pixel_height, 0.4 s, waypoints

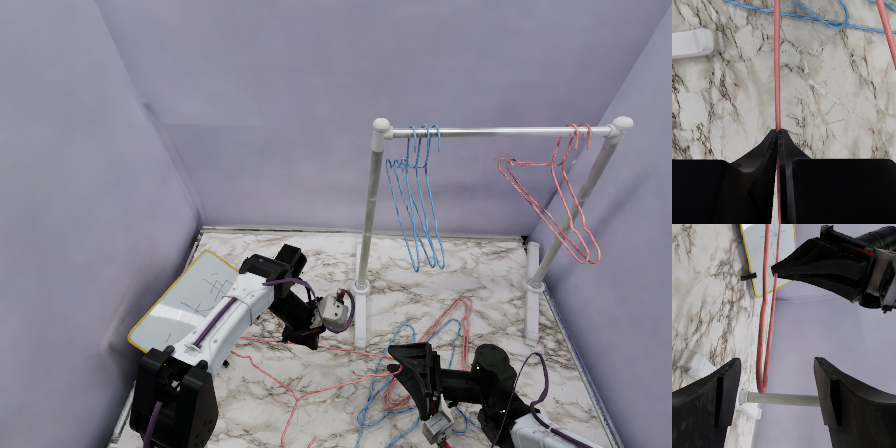R 128 721 293, -98 11 14, -9 -98 16, 62. L -39 738 342, 63 75 -20, -19 -11 -98, 3. Camera 896, 1 72 69, 100 -1 0

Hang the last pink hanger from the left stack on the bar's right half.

R392362175499497500501 L317344162500501498497
